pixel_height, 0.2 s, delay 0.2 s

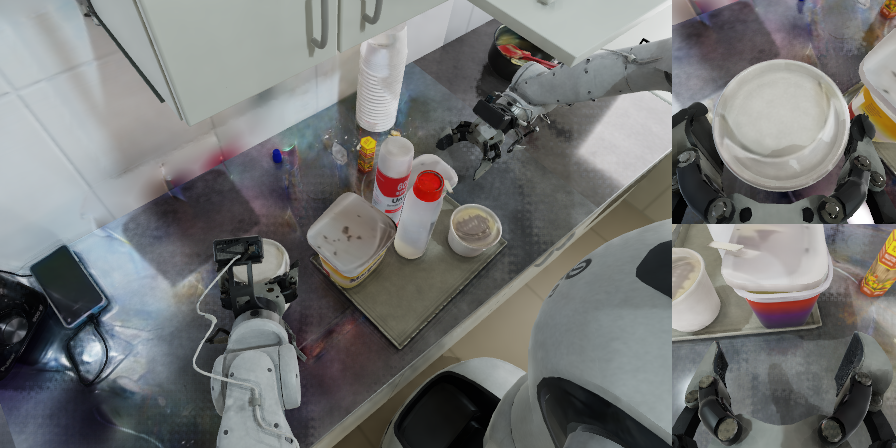R 267 755 620, -74 37 -56, -60 0 80, 108. L -124 693 331, -13 48 87, 99 -1 16, 111. Camera 820, 1 85 52, 100 -1 0

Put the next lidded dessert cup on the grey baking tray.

R454163065500500500501 L259265137502500501493
